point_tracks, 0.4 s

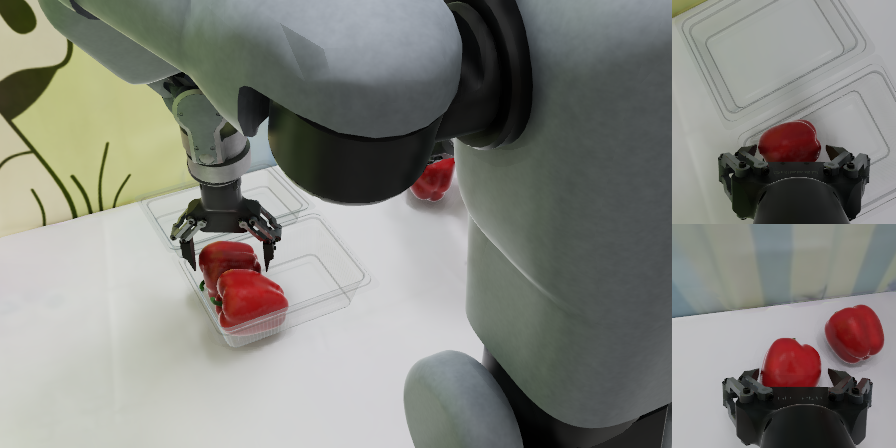R 155 -93 1265, -16 21 96, 96 -17 20, 93. L -141 60 1062, 0 72 69, 100 1 -1, 95. Camera 761, 0 -78 -63
0: (455.9, 142.4, 1.150)
1: (399.2, 171.3, 1.254)
2: (465.5, 160.4, 1.277)
10: (222.4, 202.5, 0.979)
11: (273.7, 269.2, 1.062)
12: (188.6, 268.1, 1.063)

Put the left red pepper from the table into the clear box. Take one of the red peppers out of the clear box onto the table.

0: (453.6, 143.7, 1.152)
1: (414.0, 169.4, 1.262)
2: (447.0, 164.0, 1.273)
10: (222.7, 204.1, 0.981)
11: (253.5, 270.6, 1.063)
12: (209.0, 269.9, 1.064)
